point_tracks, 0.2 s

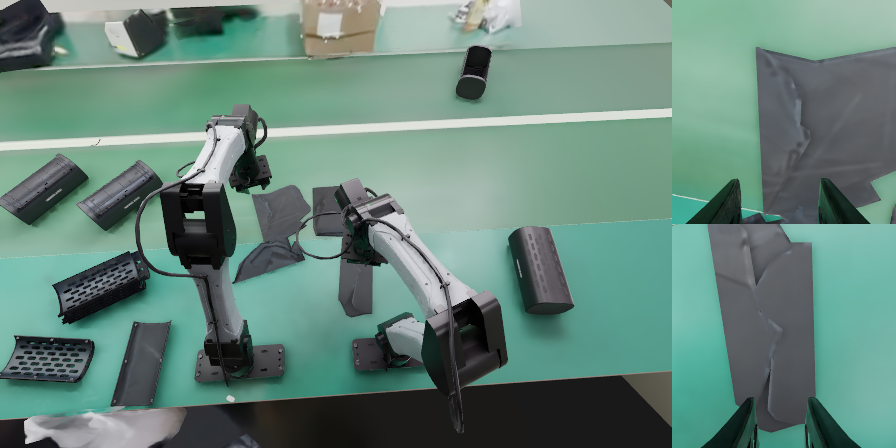R 64 79 812, 1 38 93, 99 11 -6, 26. L -218 -98 927, -4 39 92, 95 -28 16, 39. Camera 854, 0 -52 -85
0: (367.1, 240.5, 0.701)
1: (353.6, 256.5, 0.813)
2: (373.2, 258.8, 0.810)
10: (245.5, 162.9, 0.816)
11: (265.4, 184.6, 0.932)
12: (243.7, 190.5, 0.922)

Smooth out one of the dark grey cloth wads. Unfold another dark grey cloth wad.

0: (364.8, 244.6, 0.708)
1: (353.1, 260.3, 0.820)
2: (372.3, 263.0, 0.816)
10: (249.7, 161.4, 0.831)
11: (268.2, 183.7, 0.945)
12: (247.3, 189.6, 0.935)
